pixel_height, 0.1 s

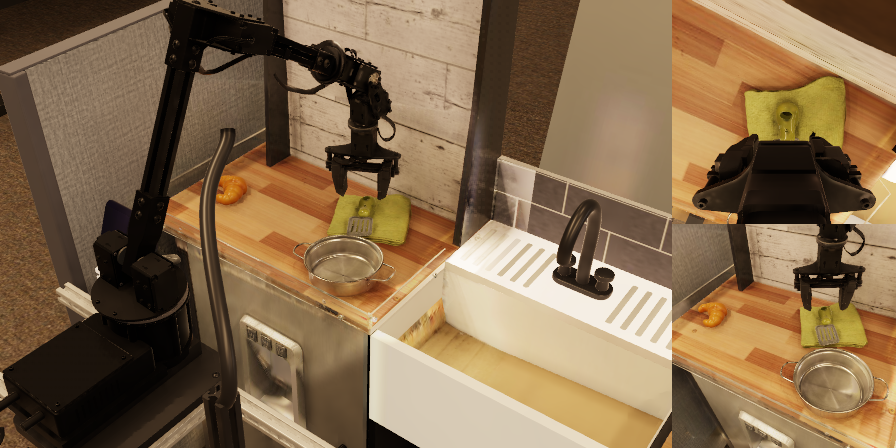R 29 617 959, 0 100 1, 98 0 -20, 44. Camera 673, -1 58 82, 100 1 0

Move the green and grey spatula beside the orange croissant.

R364189048499498500499
